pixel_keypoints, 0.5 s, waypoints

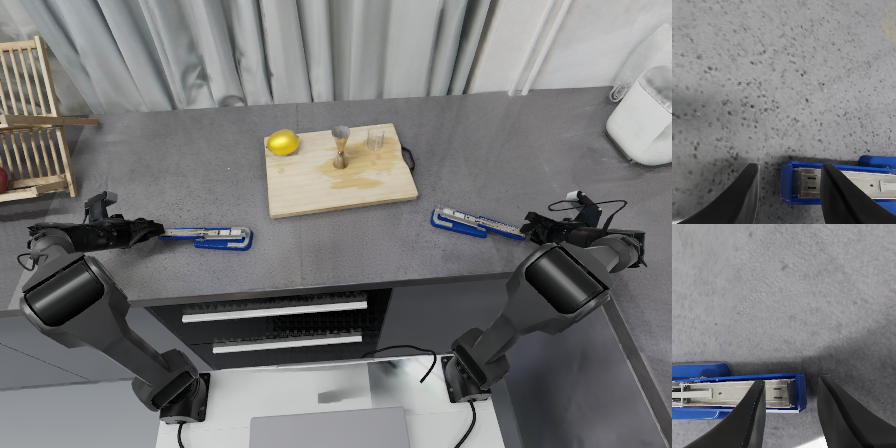R 448 20 877, -23 -9 97, 80 55 24, 31. L -426 17 891, 40 -6 91, 88 -26 -40, 33. Camera 781, -1 -56 -83

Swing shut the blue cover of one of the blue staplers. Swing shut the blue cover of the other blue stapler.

R736524503683503500700523503 L271521503329504496313516503
